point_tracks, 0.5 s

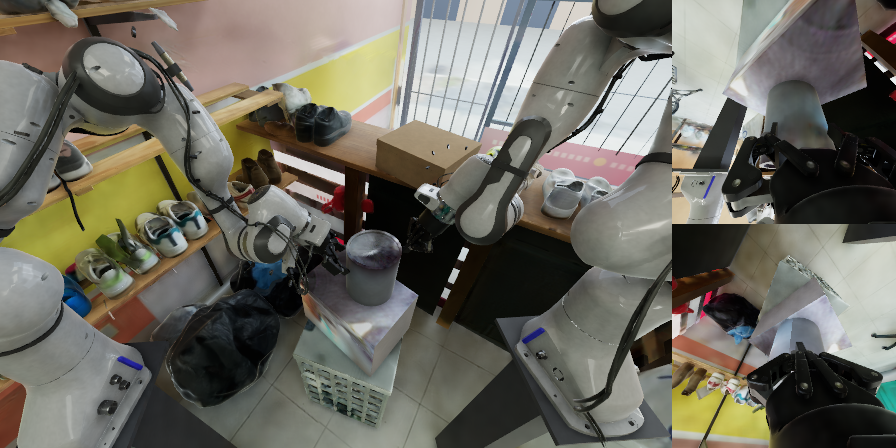R 216 76 871, -38 64 67, 13 75 -65, 0. L 27 113 868, 61 53 59, -11 -68 73, 88. Camera 624, -2 -73 -69
0: (431.1, 223.8, 0.790)
1: (406.3, 246.4, 0.877)
2: (408.2, 251.8, 0.864)
10: (319.4, 241.6, 0.798)
11: (342.5, 248.1, 0.908)
12: (347.4, 275.6, 0.829)

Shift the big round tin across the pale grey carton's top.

0: (432.3, 225.1, 0.791)
1: (407.5, 247.7, 0.878)
2: (409.4, 253.1, 0.864)
10: (319.3, 241.3, 0.794)
11: (341.9, 247.9, 0.905)
12: (347.0, 275.7, 0.826)
